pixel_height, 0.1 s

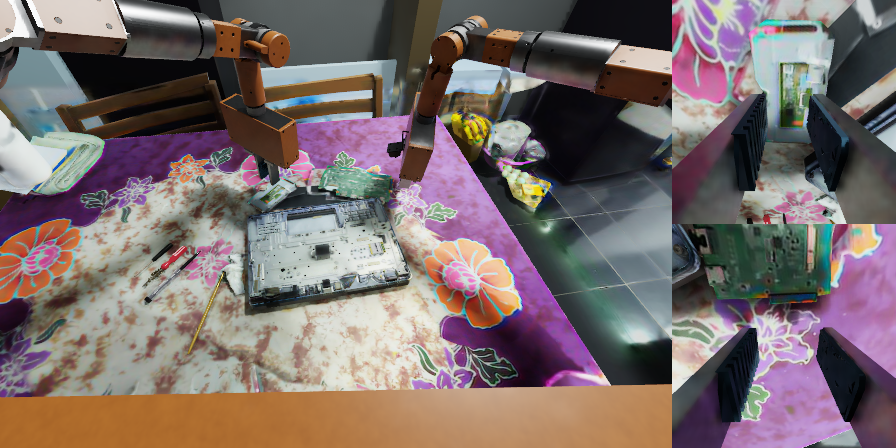R 162 495 551, -3 99 12, 22 -11 97, 38. L -150 489 543, -1 100 0, 81 1 -59, 25. Base. Head 0 52. Camera 552, 0 77 63, 100 0 0

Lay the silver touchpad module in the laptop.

R406175056500500500499 L273175063500501499499 E500499
